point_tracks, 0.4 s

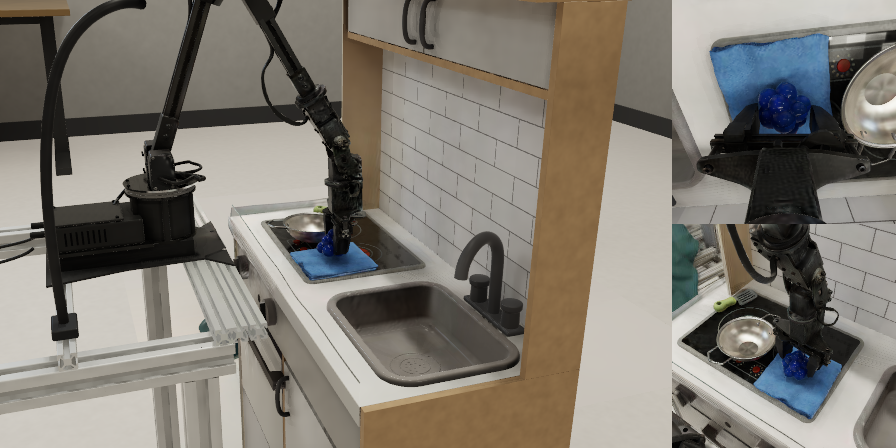R 3 27 1164, 3 94 35, -24 -33 91, 47. Camera 513, 1 -94 -34
0: (336.0, 165.6, 1.122)
1: (343.7, 249.7, 1.134)
2: (332.9, 234.0, 1.195)

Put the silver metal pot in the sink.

0: (334.4, 170.6, 1.120)
1: (341.9, 256.0, 1.127)
2: (329.6, 238.0, 1.196)
